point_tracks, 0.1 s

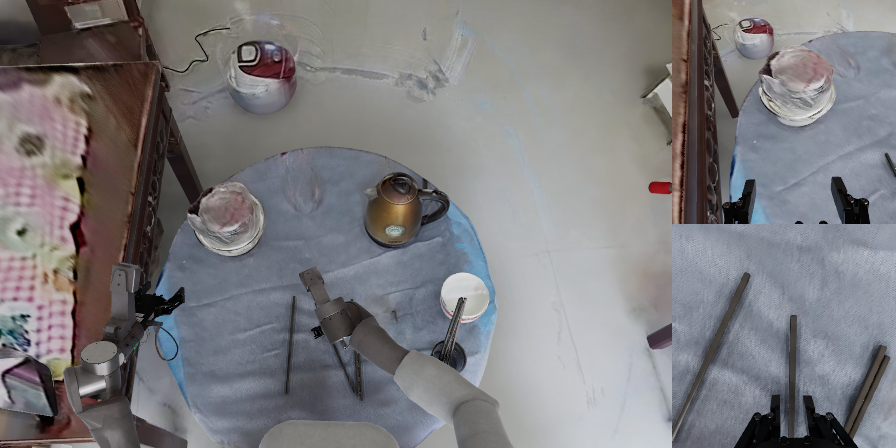R -22 269 1356, -10 27 96, 91 -36 19, 21. L -377 144 1157, 17 -43 89, 98 16 -11, 70. Camera 1358, 0 -46 -89
0: (331.6, 324.7, 1.241)
1: (320.1, 331.8, 1.352)
2: (334.6, 325.5, 1.360)
10: (136.1, 322.2, 1.051)
11: (183.4, 293.3, 1.152)
12: (144.5, 286.1, 1.162)

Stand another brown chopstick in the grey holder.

0: (331.7, 324.9, 1.247)
1: (320.2, 331.8, 1.358)
2: (334.5, 325.6, 1.366)
